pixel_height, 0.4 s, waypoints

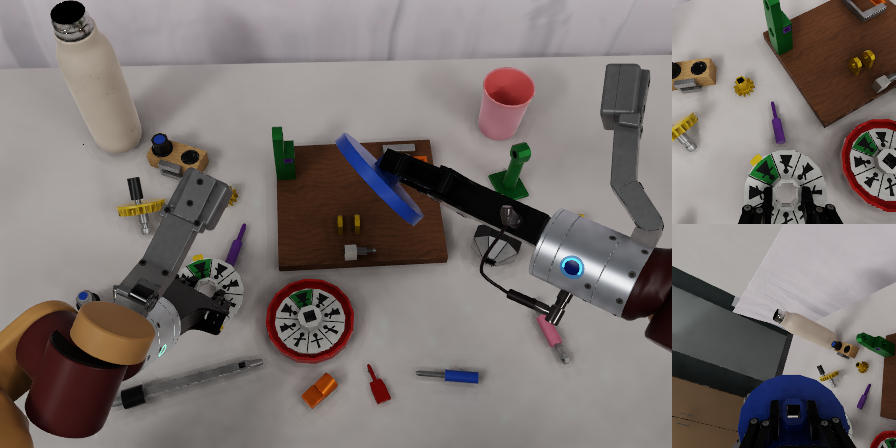R 53 509 359, -80 17 58, 40 87 30, 24. L -144 716 339, 16 79 59, 90 14 -42, 26. Camera 774, 0 86 51, 100 0 0

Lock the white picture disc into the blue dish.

R386111278496485479476 L210287072512523509474
